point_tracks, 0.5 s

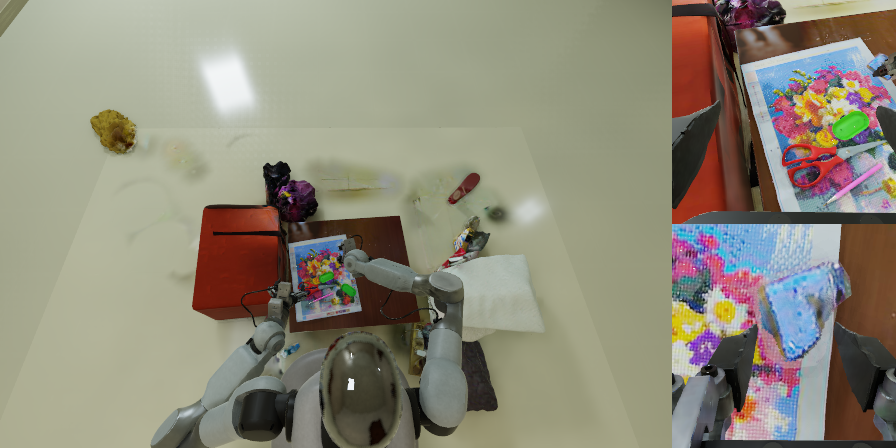R 44 159 1484, -12 4 99, 97 -22 12, 48. L -177 226 1228, 11 -45 89, 99 13 -6, 92. Camera 1445, 1 -44 -90
0: (349.1, 258.5, 1.365)
1: (338.4, 258.4, 1.480)
2: (351.9, 255.1, 1.489)
10: (284.2, 300.2, 1.122)
11: (305.7, 282.2, 1.225)
12: (278.4, 278.2, 1.231)

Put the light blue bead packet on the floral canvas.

0: (334.8, 259.4, 1.367)
1: (327.7, 259.4, 1.482)
2: (332.4, 257.1, 1.487)
